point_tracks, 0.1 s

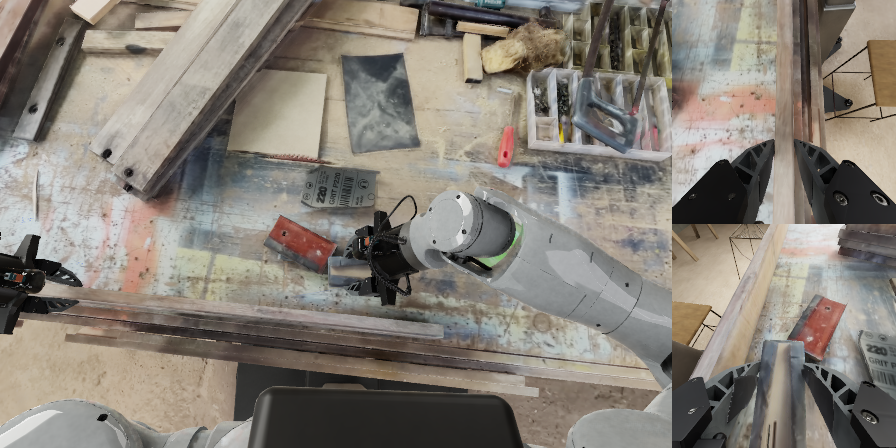R 27 80 768, -60 30 74, -4 -94 35, 51. L -444 116 759, 37 30 88, -10 95 -29, 21. Camera 824, 0 -29 -96
0: (401.8, 253.0, 0.679)
1: (352.7, 291.5, 0.755)
2: (350.6, 250.7, 0.780)
10: (-0.9, 279.0, 0.654)
11: (69.2, 305.1, 0.753)
12: (75.7, 281.1, 0.765)

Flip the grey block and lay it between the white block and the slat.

0: (408.4, 258.0, 0.680)
1: (362.8, 289.6, 0.767)
2: (360.0, 257.6, 0.783)
10: (-0.9, 279.0, 0.654)
11: (70.4, 300.6, 0.755)
12: (74.4, 285.6, 0.762)
